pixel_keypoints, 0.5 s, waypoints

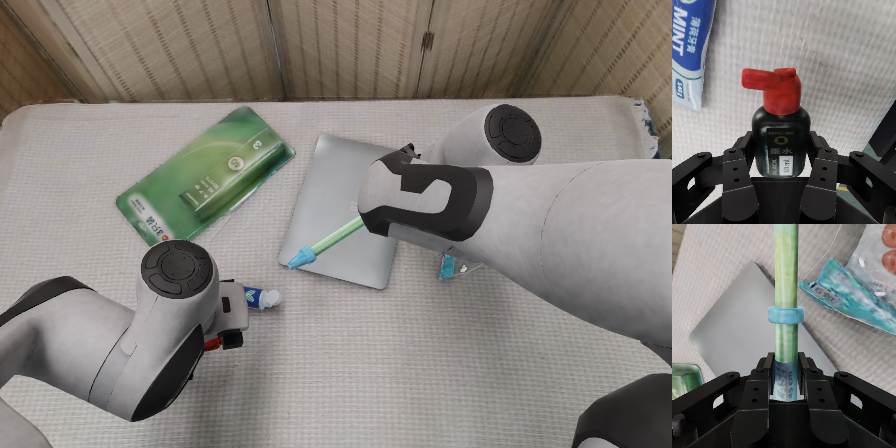R 130 -61 830, -19 11 98, 54 84 0, 19. L -247 194 749, -28 46 84, 23 88 -41, 45. Camera 863, -3 -41 -91

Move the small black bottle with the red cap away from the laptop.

R720542405672543421679559419 L286651514296704515290684491
